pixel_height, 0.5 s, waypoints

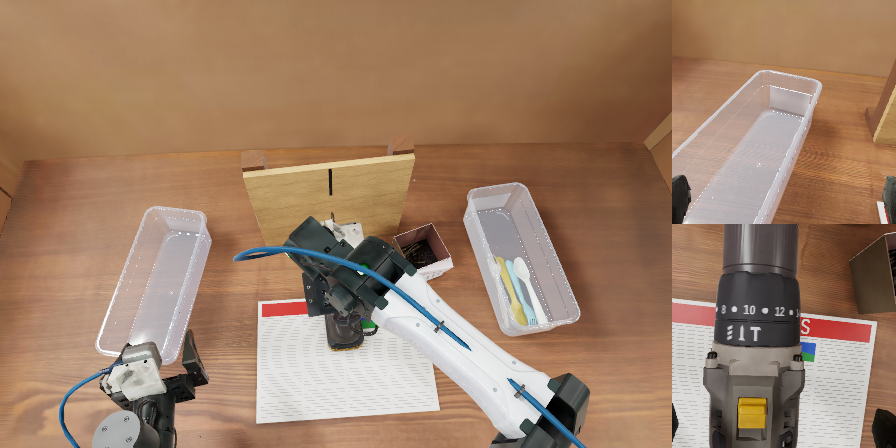R 18 701 257, 1 94 34, 99 -6 15, 93. L -289 725 171, -20 25 95, 98 -3 22, 94. Camera 933, -1 88 47, 100 1 0

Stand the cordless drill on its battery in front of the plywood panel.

R398334267503502506501 L159345208500500500501
